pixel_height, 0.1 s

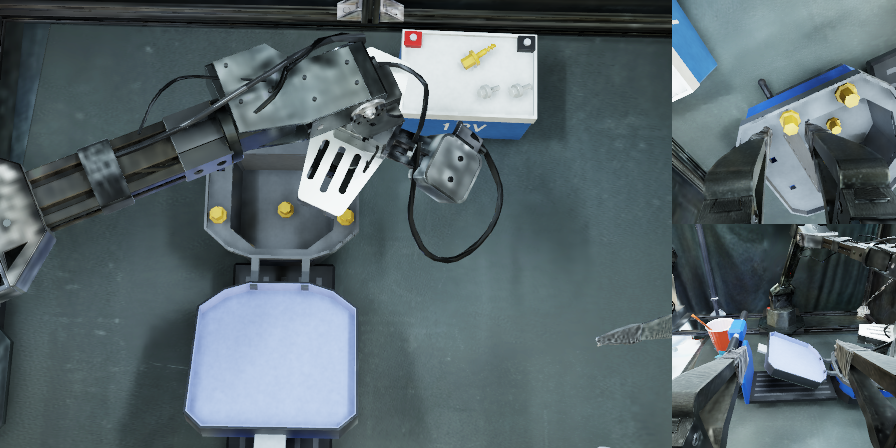R 188 576 -13, -100 -4 3, 3 -1 100, 69. L 3 774 214, -1 100 0, -41 0 -91, 26. Camera 883, -1 98 19, 100 1 0

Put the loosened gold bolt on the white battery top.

R611397308500500500500 L347162108501539501501
